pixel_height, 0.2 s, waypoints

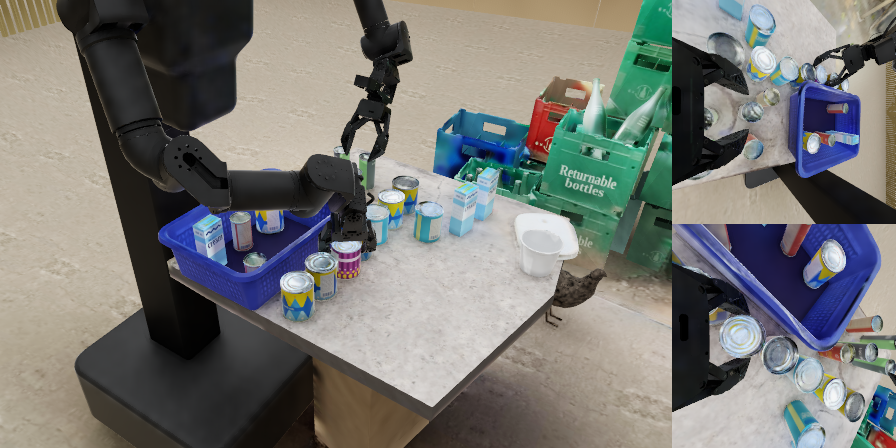R 25 819 1064, -3 90 44, 100 0 7, 72. L 61 736 1384, -32 81 -49, -83 0 55, 69. Camera 865, 0 57 82, 100 0 0

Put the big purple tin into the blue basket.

R346246072500500500459 L357160130500500500501
